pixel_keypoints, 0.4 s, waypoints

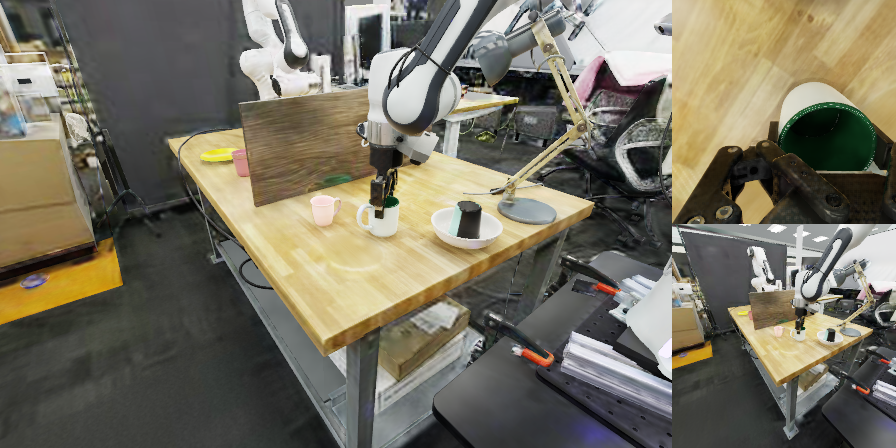R 116 -35 826, 3 87 49, -40 46 -80, 74. Camera 439, -2 -87 -49

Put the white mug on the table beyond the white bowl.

R550407502550471483544485522
